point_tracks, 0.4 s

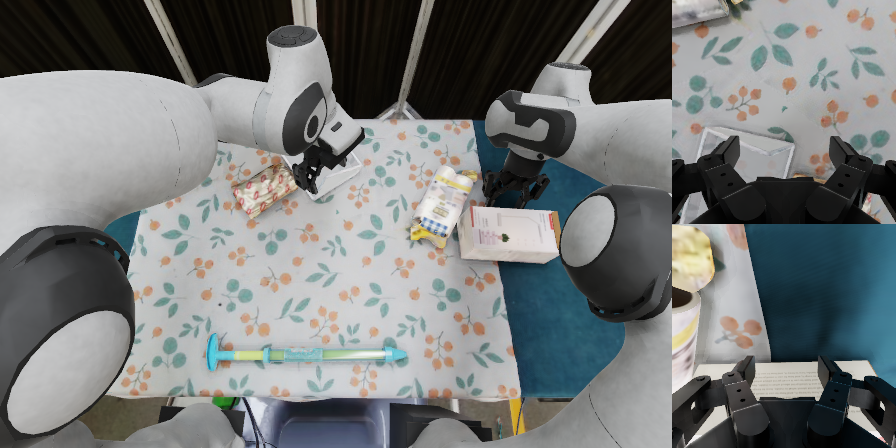R 408 -44 877, -4 73 68, 100 7 -1, 60. L -18 -103 782, 13 48 87, -67 69 -28, 84. Camera 834, 1 -37 -93
0: (523.7, 163.8, 0.795)
1: (487.7, 204.6, 0.877)
2: (520.9, 206.8, 0.876)
10: (318.3, 138.4, 0.678)
11: (311.3, 192.2, 0.768)
12: (343.7, 161.0, 0.797)

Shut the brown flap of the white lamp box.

0: (526.1, 177.4, 0.785)
1: (489.8, 217.3, 0.867)
2: (523.3, 219.3, 0.866)
10: (318.3, 138.8, 0.678)
11: (311.0, 192.6, 0.767)
12: (343.3, 161.3, 0.797)
